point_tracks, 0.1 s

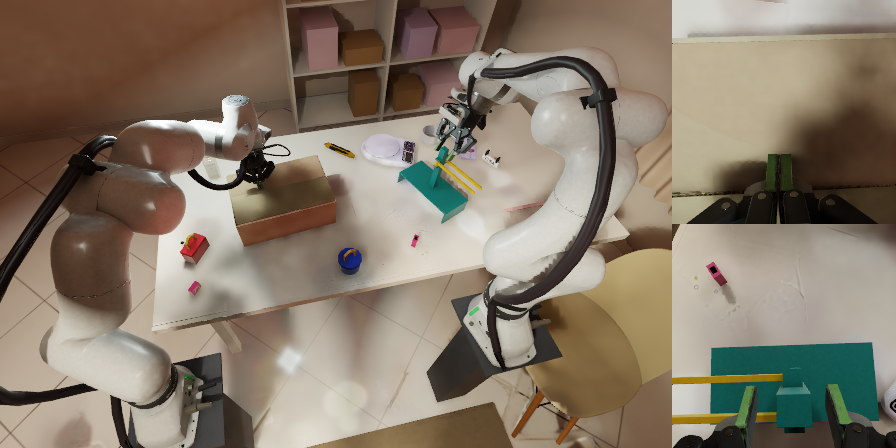R 366 -241 1232, -40 74 54, -56 -66 49, 50. L -264 -138 1258, 1 58 82, 95 -27 17, 0. Camera 1084, 0 -59 -81
0: (464.9, 121.4, 1.167)
1: (451.3, 158.8, 1.215)
2: (436.7, 147.2, 1.249)
10: (252.8, 159.3, 1.160)
11: (262.6, 183.6, 1.260)
12: (256.9, 185.0, 1.256)

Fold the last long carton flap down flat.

0: (464.7, 121.1, 1.166)
1: (450.8, 158.6, 1.213)
2: (436.2, 146.8, 1.247)
10: (251.1, 161.3, 1.157)
11: (260.3, 185.1, 1.258)
12: (254.6, 186.5, 1.254)
